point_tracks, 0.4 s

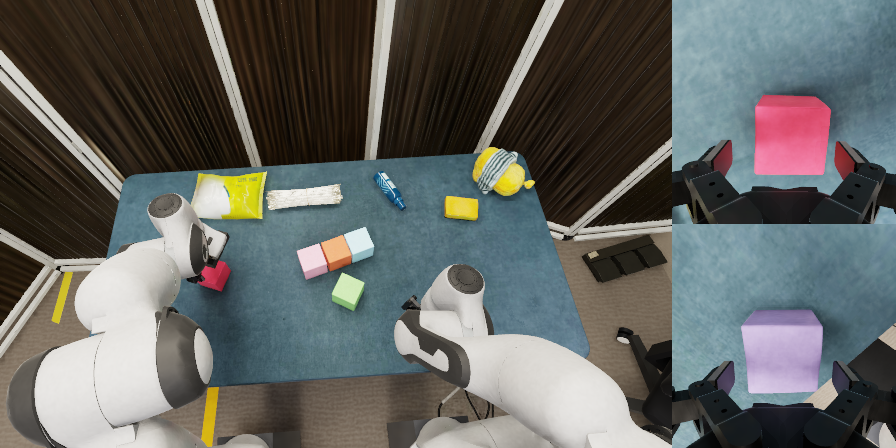R 225 274 1028, -6 52 85, 71 62 -33, 85. L -359 112 1109, -1 46 89, -28 85 -45, 85. Camera 1129, -2 -46 -89
0: (435.2, 314.1, 0.926)
1: (407.0, 315.1, 1.045)
2: (438.4, 343.6, 1.011)
10: (195.3, 246.2, 1.003)
11: (200.1, 280.8, 1.086)
12: (216.0, 247.5, 1.133)

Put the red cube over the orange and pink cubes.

0: (435.2, 314.1, 0.926)
1: (406.9, 315.0, 1.045)
2: (438.4, 343.7, 1.011)
10: (192.6, 250.4, 1.009)
11: (198.2, 284.0, 1.094)
12: (215.1, 251.0, 1.139)
